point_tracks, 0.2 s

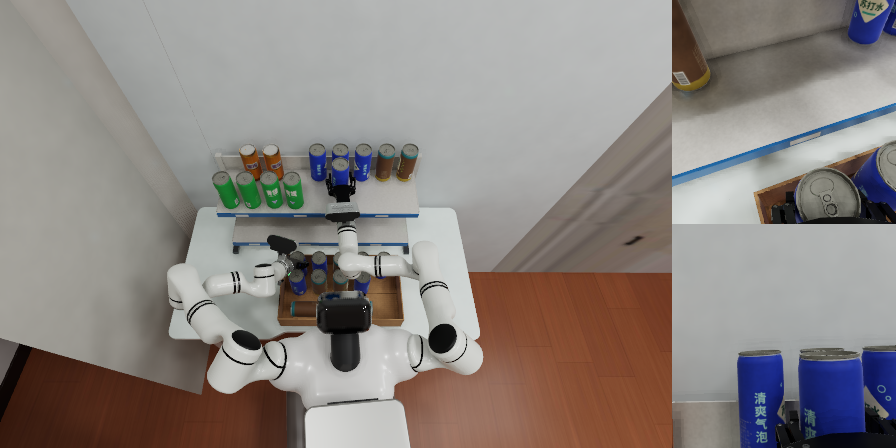R 15 -156 1176, -8 -86 51, 100 -7 4, 62. L -144 135 1305, 18 -5 98, 95 27 -16, 56. Camera 1319, 0 -51 -86
0: (343.8, 207.2, 1.115)
1: (328.3, 178.2, 1.174)
2: (352.6, 176.6, 1.177)
10: (287.2, 265.7, 1.187)
11: (307.0, 263.2, 1.299)
12: (287.9, 257.4, 1.311)

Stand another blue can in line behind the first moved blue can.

0: (343.9, 207.5, 1.115)
1: (328.4, 178.6, 1.175)
2: (352.7, 177.1, 1.179)
10: (287.2, 265.7, 1.187)
11: (301.8, 261.7, 1.302)
12: (292.9, 259.0, 1.308)
